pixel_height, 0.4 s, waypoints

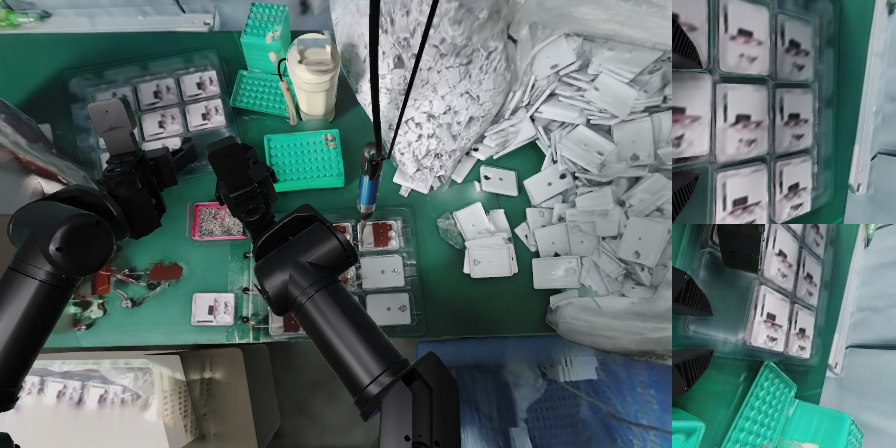R -186 728 321, -38 54 76, 90 0 44, 27. L -313 728 335, -14 73 67, 98 -1 21, 82. Camera 755, 0 97 25, 100 0 0

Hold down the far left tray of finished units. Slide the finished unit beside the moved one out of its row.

R235156024499500499487 L174149021499500500499
